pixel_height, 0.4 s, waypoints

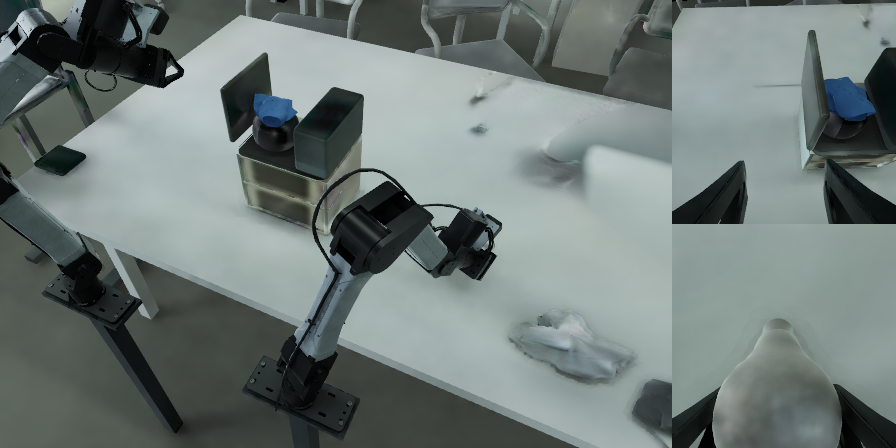R 327 869 709, 58 60 54, 68 0 -73, 65. L -322 481 845, 36 58 73, 90 0 -44, 49. Camera 906, 0 74 68, 100 0 0

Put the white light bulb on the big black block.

R479246059502500497495 L167068424500500499501
